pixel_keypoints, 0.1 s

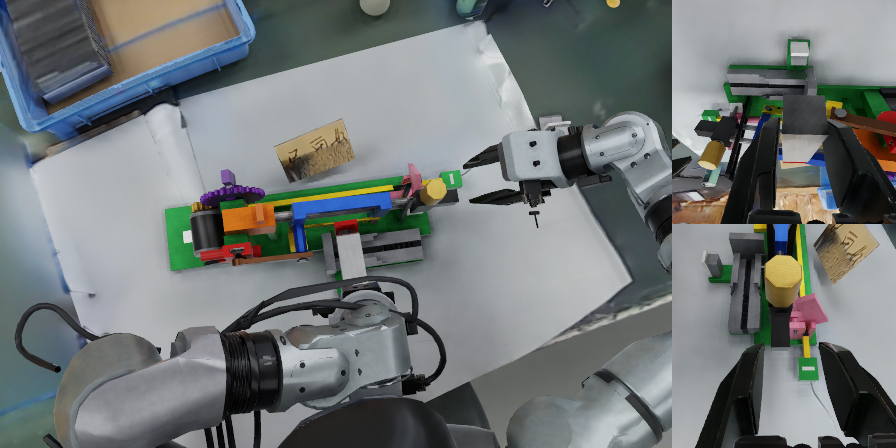R 165 -50 730, -78 20 60, -13 -98 16, 35. L 24 83 657, -4 -8 100, -99 14 -3, 26. Camera 824, 0 -18 -98

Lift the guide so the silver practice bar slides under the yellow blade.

R736405514641483510631412512 L532658500513618500532614500
